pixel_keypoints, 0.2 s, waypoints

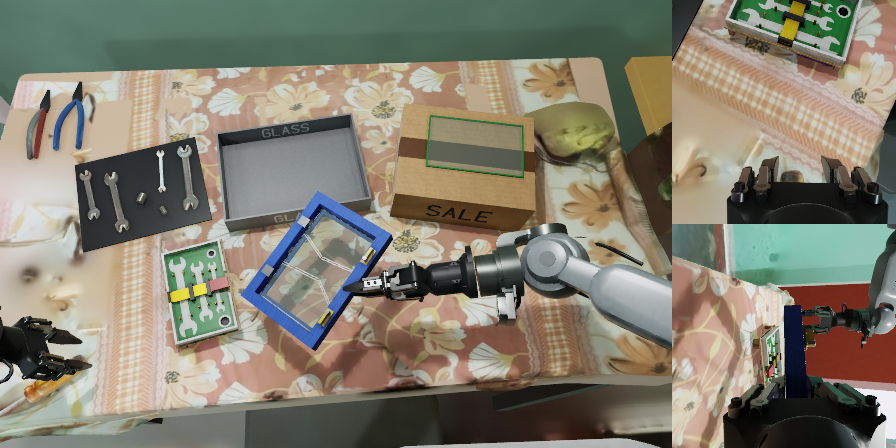R 24 104 801, -97 15 20, -24 -36 -90, 24. L -421 214 844, 33 32 89, 56 69 -46, 50. Camera 916, 0 -41 -91

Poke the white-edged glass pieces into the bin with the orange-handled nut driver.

R592585501516602488514597514 L165704495231744500215689498
